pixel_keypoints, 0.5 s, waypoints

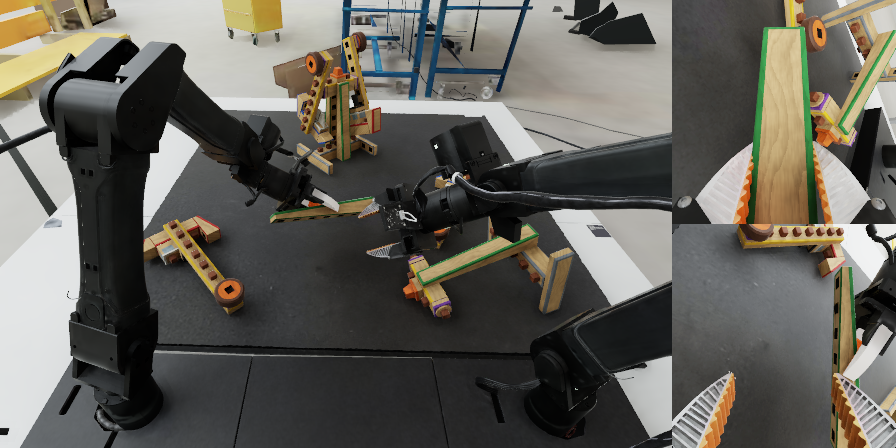R 62 12 601, -75 28 59, -23 -96 16, 59. L -18 -32 730, 86 40 32, 43 -24 -87, 31. Camera 557, 1 -77 -64

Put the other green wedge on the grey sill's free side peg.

R614498479580585501563526534 L436434495495468501487476487
